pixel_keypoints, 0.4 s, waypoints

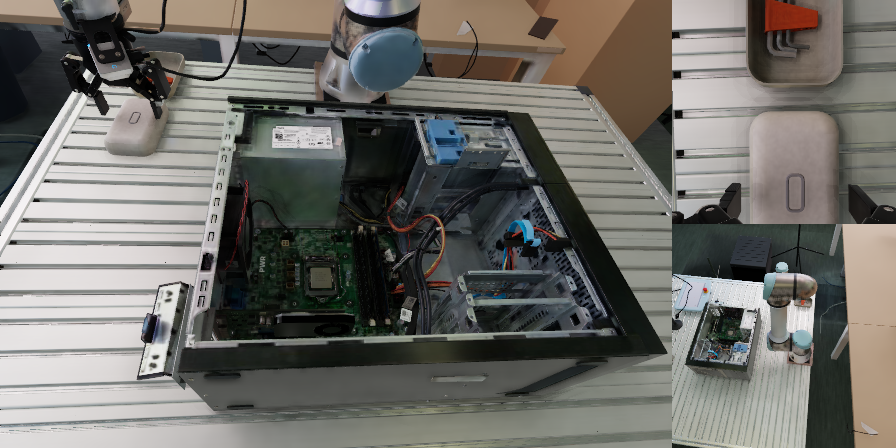R -365 -196 655, -11 59 80, 99 5 10, 87. Camera 483, 10 -59 -80

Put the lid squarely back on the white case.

R280265540275353535332359534
